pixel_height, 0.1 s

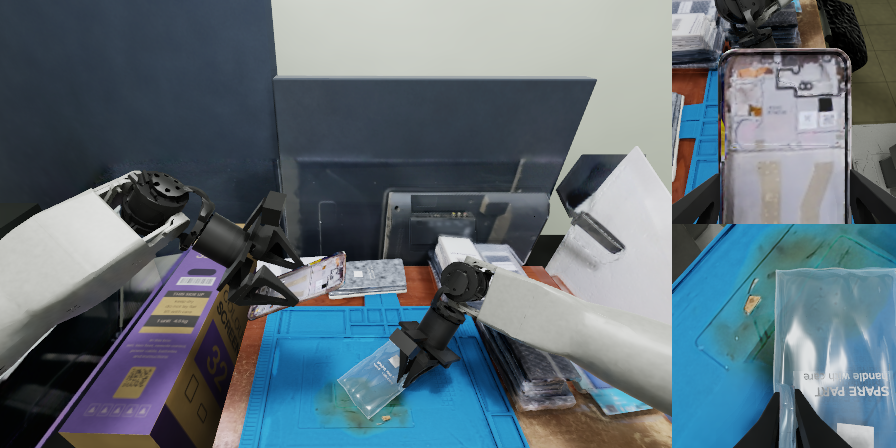R 128 569 349, -46 82 -35, -61 0 80, 9. L -61 337 360, 80 60 -4, -4 0 -100, 74. Base. Camera 586, 0 55 84, 100 0 0

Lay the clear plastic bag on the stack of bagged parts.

R406375030500500499491 L293283247501500499489 B500500500
